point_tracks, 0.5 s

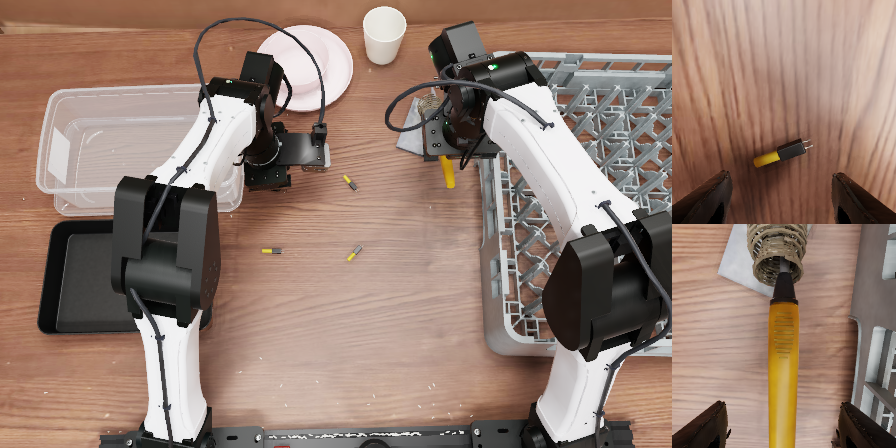R 174 -116 856, 2 14 99, 100 -5 -1, 50. L -98 -83 949, 14 30 95, 8 95 -31, 49. Camera 910, 0 -34 -94
0: (466.9, 122.3, 0.737)
1: (427.2, 148.6, 0.856)
2: (473.7, 146.3, 0.855)
10: (258.7, 144.3, 0.836)
11: (279.0, 193.9, 0.939)
12: (276.9, 156.1, 0.960)

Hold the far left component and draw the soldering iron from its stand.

0: (467.1, 118.0, 0.737)
1: (426.4, 143.4, 0.856)
2: (472.2, 141.9, 0.856)
10: (264.1, 143.0, 0.842)
11: (282.4, 192.5, 0.945)
12: (280.8, 154.6, 0.967)
